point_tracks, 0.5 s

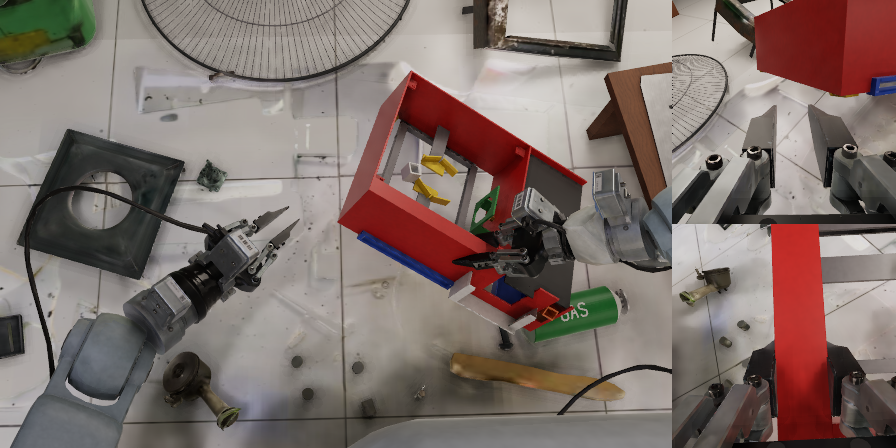R 175 42 994, -80 15 58, 28 -75 59, 25. L -64 -9 963, 65 -54 53, 66 75 -6, 21. Camera 1183, 0 -30 -96
0: (545.9, 242.0, 0.925)
1: (459.0, 266.8, 0.981)
2: (464.7, 241.8, 1.008)
10: (222.5, 268.6, 0.900)
11: (298.4, 229.0, 0.962)
12: (278.4, 206.3, 0.965)

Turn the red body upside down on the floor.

0: (598.1, 226.9, 0.901)
1: (501.9, 238.5, 0.947)
2: (503.9, 228.4, 0.961)
10: (231.3, 259.4, 0.902)
11: (315.4, 233.0, 0.955)
12: (301.3, 206.3, 0.955)
